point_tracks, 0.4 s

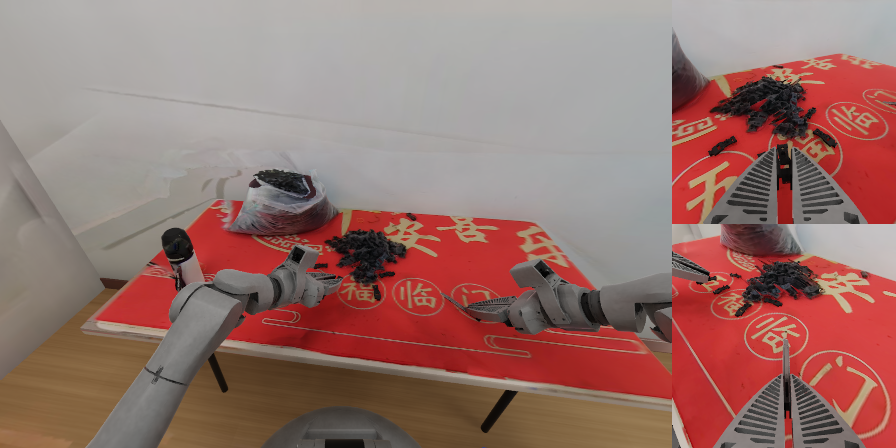R 341 212 674, -42 29 86, 80 -34 50, 6. L -2 156 748, 53 9 84, 78 34 -53, 17. Base. Camera 605, 1 -84 -55
0: (521.6, 308.3, 0.571)
1: (470.3, 311.8, 0.668)
2: (475.9, 306.7, 0.681)
10: (308.2, 284.5, 0.647)
11: (340.4, 283.4, 0.738)
12: (330.1, 277.4, 0.757)
base: (0.000, 0.000, 0.000)

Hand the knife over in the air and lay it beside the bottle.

0: (517.3, 301.0, 0.554)
1: (465.4, 305.5, 0.651)
2: (469.6, 300.9, 0.662)
10: (288.3, 274.6, 0.673)
11: (321.5, 275.0, 0.763)
12: (316.7, 271.6, 0.775)
base: (0.000, 0.000, -0.001)
